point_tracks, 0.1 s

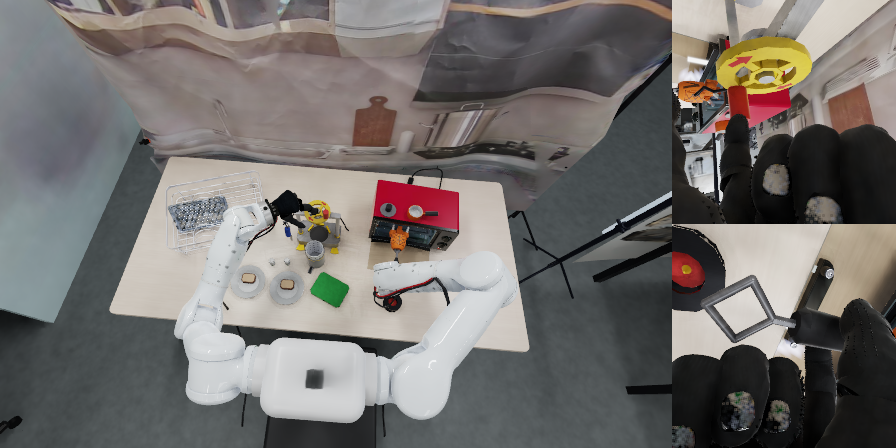R 223 163 1258, -34 -37 86, -75 -44 -49, 17, tips -1 -141 190, 4 -168 185, -4 -127 90, 6 -125 86, 10 -127 69. L -101 -20 1168, 45 53 72, 61 -77 18, 39, tips -33 134 191, -26 179 185, -11 134 94, -1 132 79, 10 126 67. Camera 1305, 1 -46 -89
0: (412.9, 284.2, 1.154)
1: (398.9, 269.4, 1.267)
2: (392.2, 265.6, 1.249)
3: (-0.001, -0.141, 0.190)
4: (0.004, -0.168, 0.185)
5: (-0.004, -0.127, 0.090)
6: (0.006, -0.125, 0.086)
7: (0.010, -0.127, 0.069)
10: (287.7, 198.1, 1.081)
11: (312.1, 211.7, 1.173)
12: (301.4, 224.8, 1.162)
13: (-0.033, 0.134, 0.191)
14: (-0.026, 0.179, 0.185)
15: (-0.011, 0.134, 0.094)
16: (-0.001, 0.132, 0.079)
17: (0.010, 0.126, 0.067)

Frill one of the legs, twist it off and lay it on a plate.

0: (412.3, 292.1, 1.142)
1: (396.4, 276.1, 1.251)
2: (392.7, 274.1, 1.242)
3: (-0.001, -0.140, 0.190)
4: (0.004, -0.169, 0.185)
7: (0.010, -0.126, 0.069)
10: (287.6, 202.9, 1.081)
11: (310.6, 215.8, 1.177)
12: (298.7, 228.5, 1.168)
14: (-0.026, 0.178, 0.185)
